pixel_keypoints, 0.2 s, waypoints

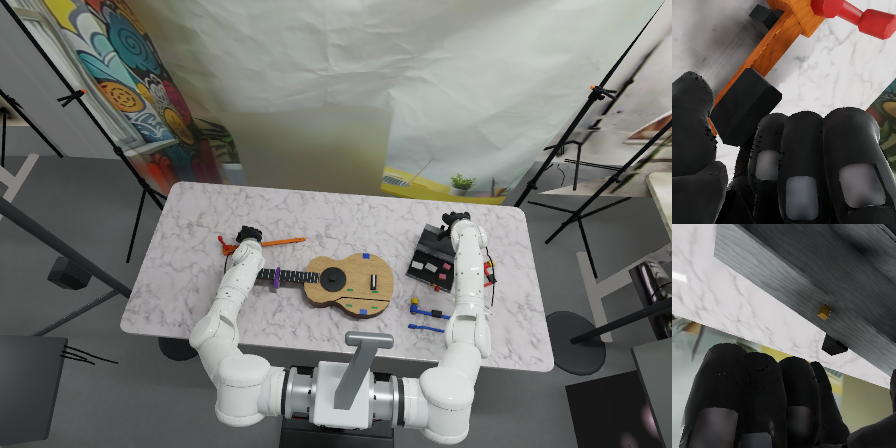R 436 30 1440, -35 41 84, -41 74 -53, 65, tips -7 -112 216, 12 -187 210, 12 -122 113, 25 -126 115, 25 -115 98. L -362 88 1542, -22 53 82, -18 -85 50, 37, tips -20 144 193, -8 182 197, -9 130 109, -4 126 98, 9 126 85. Camera 1416, 0 -50 -87

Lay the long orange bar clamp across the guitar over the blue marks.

R631492500614497502609526498t501499500i500500500 L414510500413525498414539502t500500500
